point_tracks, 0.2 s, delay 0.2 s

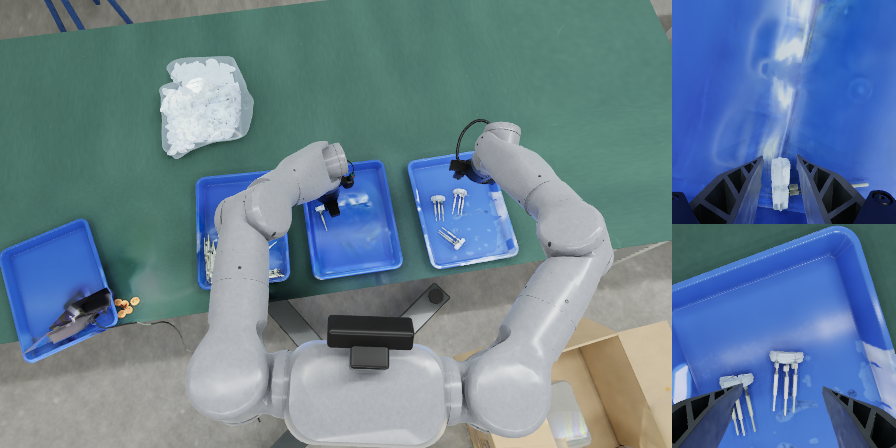R 359 -119 1268, 2 19 98, 98 18 -6, 52. L -29 -53 1334, 0 33 94, 34 89 -31, 23. Camera 1268, 0 -33 -94
0: (481.7, 166.0, 1.150)
1: (455.9, 177.6, 1.270)
2: (482.4, 182.2, 1.266)
10: (324.8, 188.3, 1.220)
11: (328.3, 211.8, 1.327)
12: (323.3, 198.6, 1.340)

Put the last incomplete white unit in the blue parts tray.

0: (481.6, 166.0, 1.150)
1: (455.7, 177.5, 1.270)
2: (482.6, 182.2, 1.266)
10: (324.9, 189.0, 1.223)
11: (326.9, 209.0, 1.333)
12: (324.6, 202.8, 1.339)
